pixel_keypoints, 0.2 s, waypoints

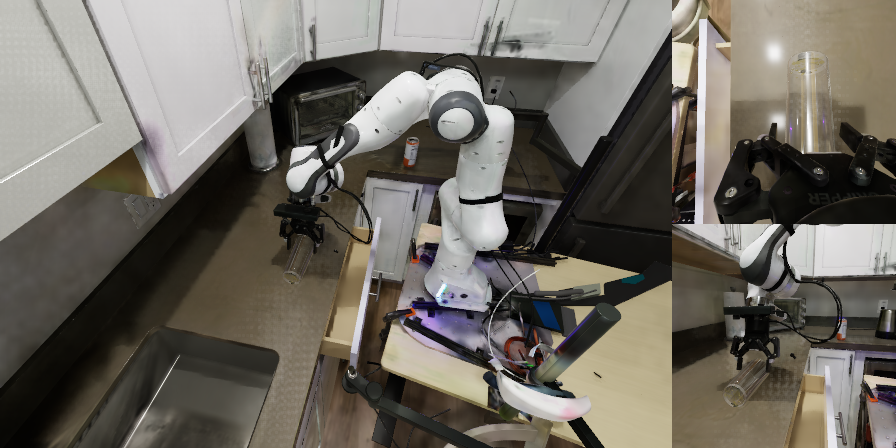R -114 91 1078, -6 94 32, -97 -13 19, 88. Camera 1030, 0 -74 -67

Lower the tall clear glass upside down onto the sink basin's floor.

R461506436479551478449543476
